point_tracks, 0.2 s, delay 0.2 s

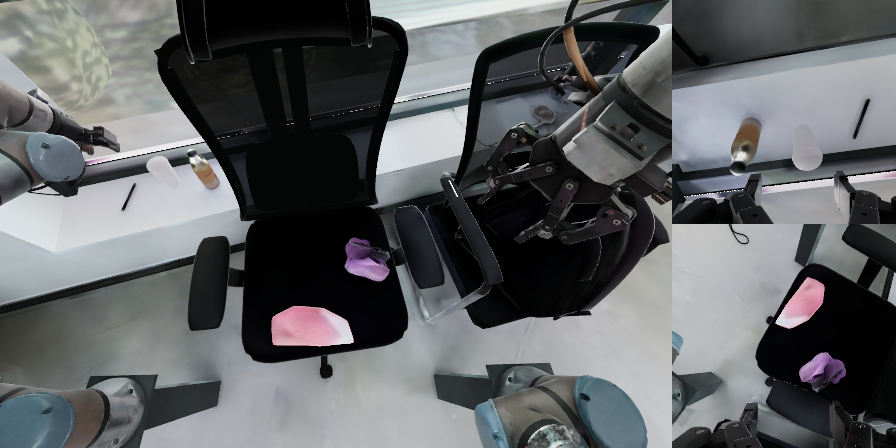R 224 -12 354, -18 48 86, -58 -76 31, 61. L -625 -202 719, -6 7 100, -99 12 -7, 62. Camera 950, 0 -47 -88
0: (597.0, 150.1, 0.251)
1: (529.4, 239.0, 0.342)
2: (482.2, 193.1, 0.367)
10: (60.1, 129.8, 0.599)
11: (87.2, 150.2, 0.716)
12: (119.2, 147.0, 0.722)

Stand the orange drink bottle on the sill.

0: (596.8, 150.2, 0.251)
1: (529.4, 239.1, 0.342)
2: (482.2, 193.2, 0.367)
10: (59.5, 130.2, 0.599)
11: (86.7, 150.6, 0.716)
12: (118.6, 147.5, 0.722)
